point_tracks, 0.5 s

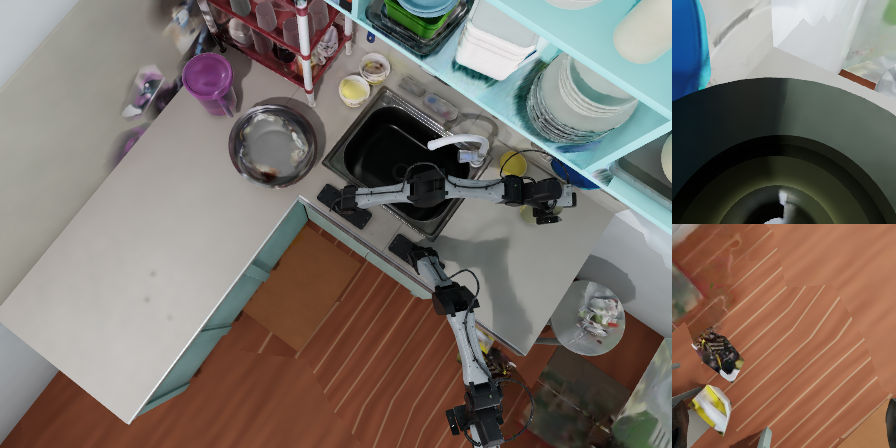R 394 580 1382, 11 62 78, -98 21 -3, 98. L 716 -63 1538, 82 14 55, -5 98 -18, 97. Camera 1656, 0 -18 -98
0: (476.6, 410.9, 1.289)
1: (491.2, 419.1, 1.384)
2: (451.8, 428.3, 1.380)
10: (535.5, 198.1, 1.472)
11: (558.2, 222.3, 1.528)
12: (556.9, 187.1, 1.549)

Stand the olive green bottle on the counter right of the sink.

0: (476.7, 411.0, 1.289)
1: (491.3, 419.2, 1.384)
2: (451.9, 428.4, 1.380)
10: (533.1, 194.8, 1.444)
11: (558.0, 218.8, 1.496)
12: (556.3, 182.3, 1.516)
